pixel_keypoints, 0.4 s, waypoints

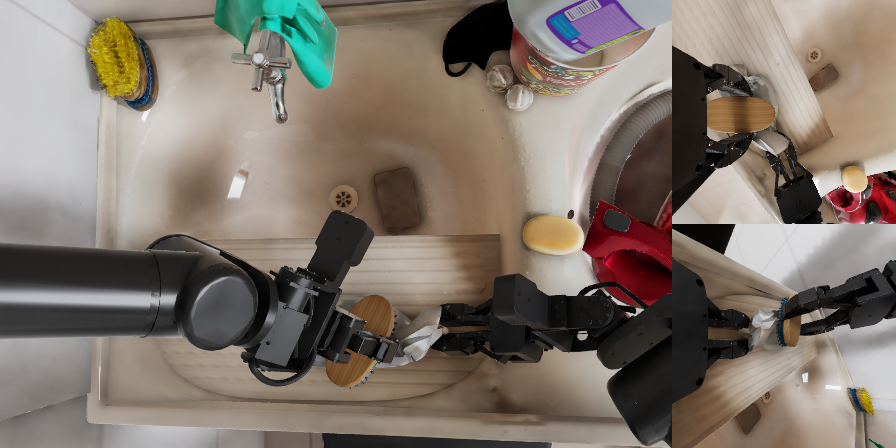R 133 152 845, -74 15 65, 16 -91 39, 13. L 38 149 806, 40 23 89, 81 35 -46, 67. Camera 850, -16 -10 -98

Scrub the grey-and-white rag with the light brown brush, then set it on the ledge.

R671654501592672502594646498 L477651518529673528501650504
